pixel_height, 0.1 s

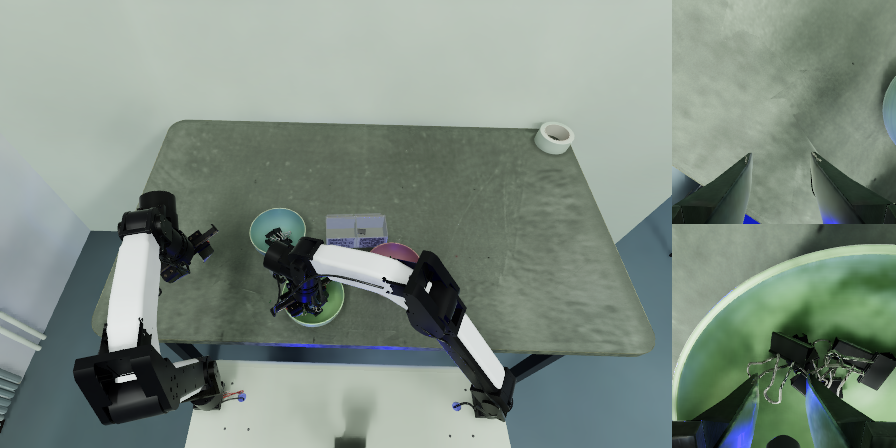R -66 886 358, -7 100 -7, 82 9 57, 27. L -301 759 408, 1 97 24, 76 -16 63, 35. Camera 922, 1 83 56, 100 -1 0

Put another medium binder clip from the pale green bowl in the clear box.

R303310029500499502499 L195265163500500500499
